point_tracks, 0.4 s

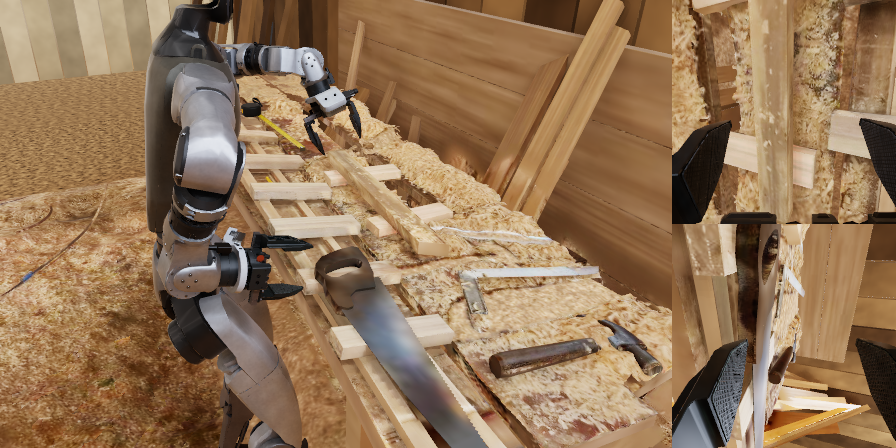R -52 65 848, 85 2 52, 23 -91 -35, 64. L 9 -170 1206, 39 87 29, -88 45 -16, 80. Camera 560, 0 -88 -47
0: (222.1, 270.4, 0.785)
1: (294.7, 293.3, 0.863)
2: (306.9, 242.6, 0.833)
10: (317.5, 87.9, 1.171)
11: (319.3, 152.5, 1.198)
12: (361.5, 132.2, 1.214)

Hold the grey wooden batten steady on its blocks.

0: (217.6, 269.9, 0.785)
1: (289.3, 294.1, 0.864)
2: (303.0, 243.0, 0.834)
10: (317.4, 88.0, 1.171)
11: (319.1, 152.6, 1.198)
12: (361.5, 132.3, 1.214)
